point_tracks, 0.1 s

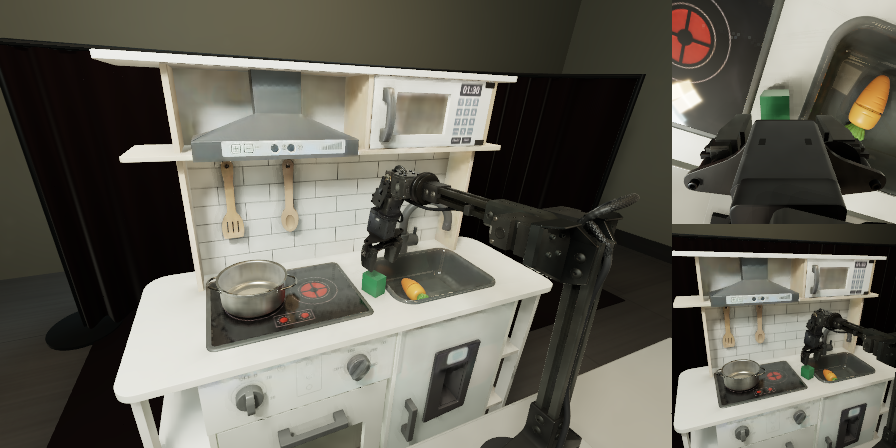R 83 66 591, -11 88 46, 77 -22 60, 50. Camera 354, 3 -93 -38
0: (392.5, 201.1, 0.536)
1: (366.9, 264.5, 0.570)
2: (392.2, 253.9, 0.612)

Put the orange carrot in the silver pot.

0: (413.1, 199.5, 0.553)
1: (384.5, 258.7, 0.595)
2: (412.0, 250.7, 0.630)
